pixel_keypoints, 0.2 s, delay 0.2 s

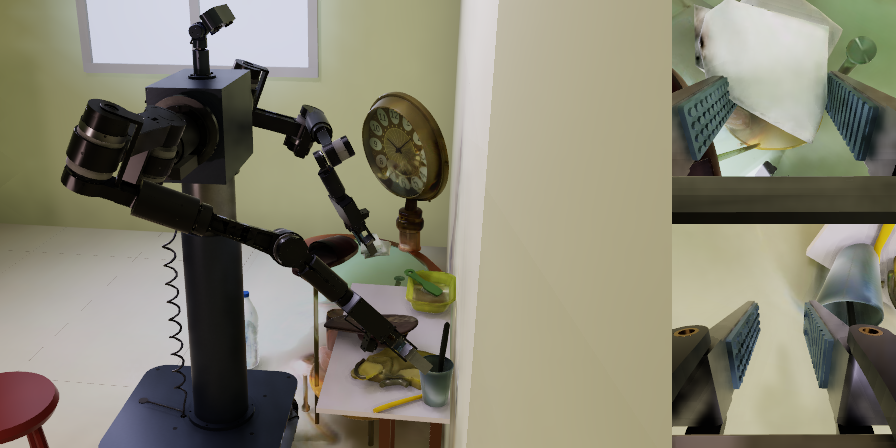R 164 271 1441, 70 64 32, -29 -15 94, 31. L 94 67 2199, 39 69 61, 46 43 -78, 57. Camera 909, 0 -94 -34

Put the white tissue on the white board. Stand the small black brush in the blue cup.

R536657521562736525549720526 L509512451531566448524550448
